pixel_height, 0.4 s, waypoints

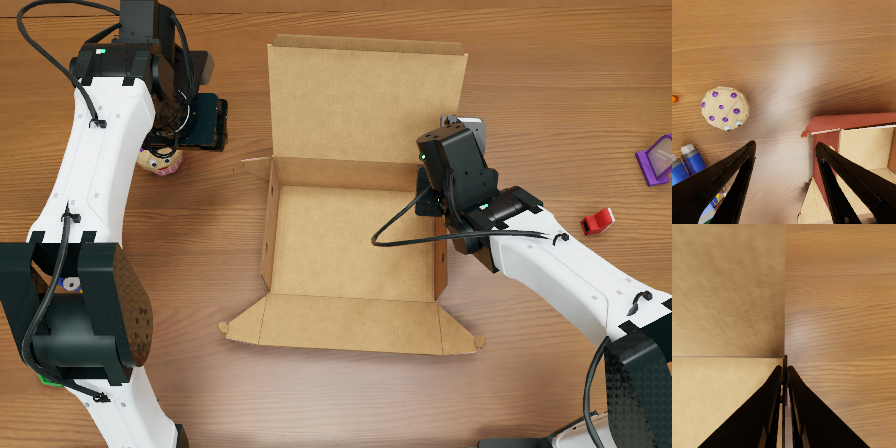R 161 800 368, 4 79 61, 100 0 -5, 5. L -183 752 409, 14 96 23, 99 -13 -9, 59. Camera 902, 0 94 35, 100 0 0

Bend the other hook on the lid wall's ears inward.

R448179102500502500495 L187133127495499494501
